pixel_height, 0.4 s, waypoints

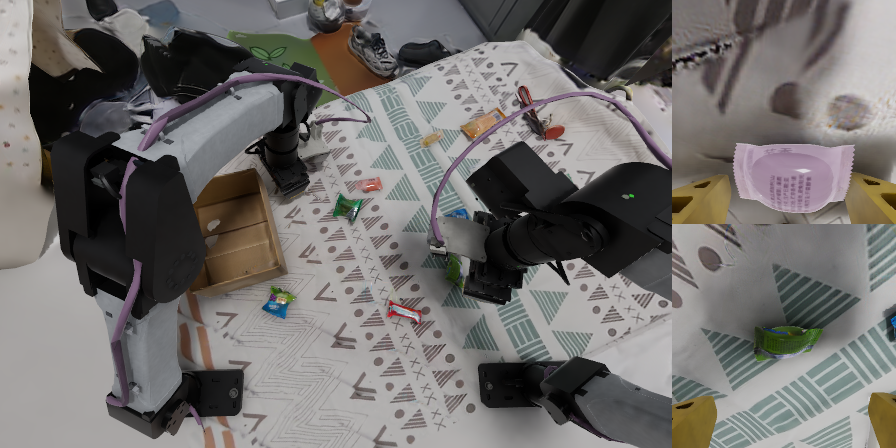R 232 453 73, 0 100 -1, 27 1 96, 77. L -111 534 264, -16 99 -4, 57 6 -82, 57. Camera 551, 1 96 29, 100 -1 0

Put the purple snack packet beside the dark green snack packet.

R476263095501499499501 L284179013498500498492
